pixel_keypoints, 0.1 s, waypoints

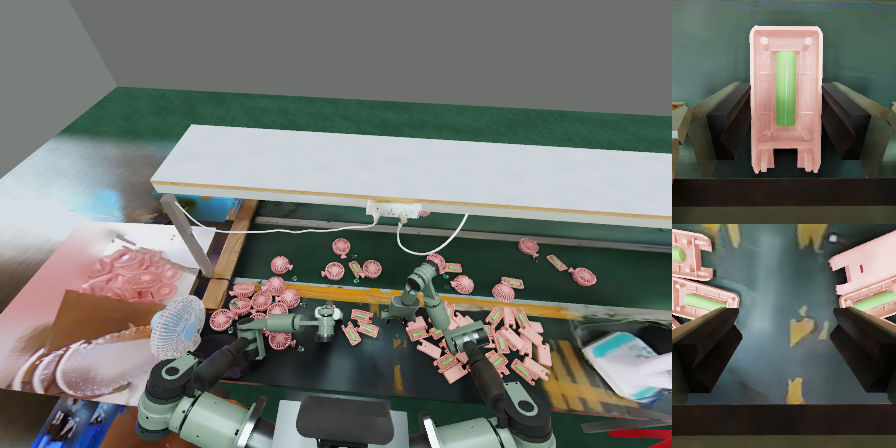R 247 402 1162, -3 64 77, 100 8 -3, 60. L -29 408 1267, 1 33 94, 100 7 -4, 45. Camera 1251, 2 -64 -77

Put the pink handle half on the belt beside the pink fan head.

R565628499548644500570646500 L493628485499630486487629486
